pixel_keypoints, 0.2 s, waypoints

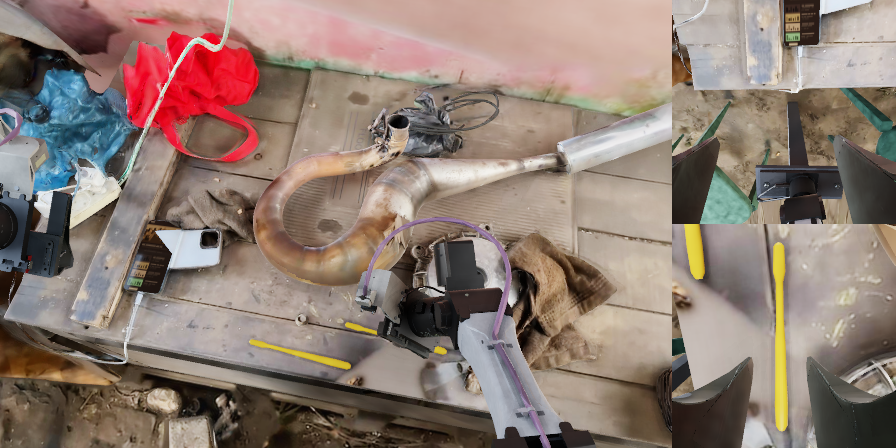R 105 175 974, -57 20 80, 29 -86 42, 41. L -391 35 772, 8 -2 100, 98 18 -8, 87. Camera 1006, 0 -44 -90

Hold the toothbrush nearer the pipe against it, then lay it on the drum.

R614653505556684503564636502
